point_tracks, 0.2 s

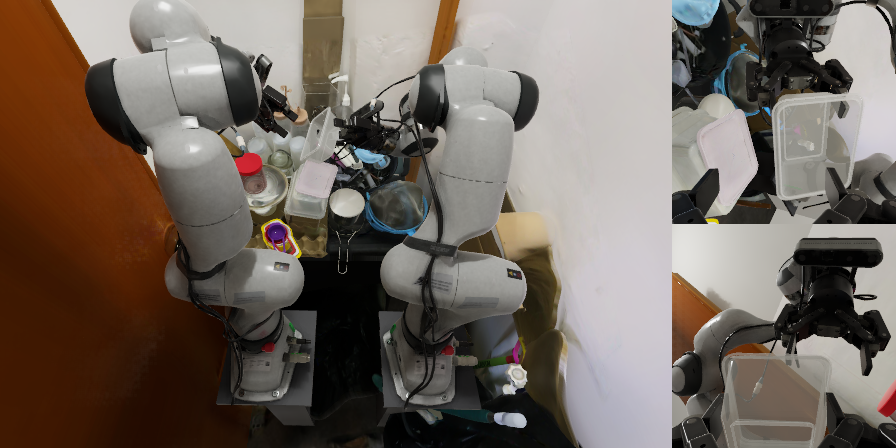R -28 -256 923, -82 -1 -57, -57 15 81, 81. L -119 -257 928, 79 57 21, 40 -22 -89, 89. Camera 959, -2 -60 -80
0: (360.6, 135.3, 0.991)
1: (336.4, 120.7, 0.882)
2: (315.7, 134.8, 0.963)
10: (254.2, 99.4, 0.903)
11: (297.9, 118.4, 0.879)
12: (286.3, 137.5, 0.976)

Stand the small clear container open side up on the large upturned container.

0: (361.1, 136.2, 0.989)
1: (332.0, 124.5, 0.897)
2: (319.8, 133.0, 0.946)
10: (254.2, 99.4, 0.903)
11: (297.9, 118.3, 0.879)
12: (286.3, 137.6, 0.977)
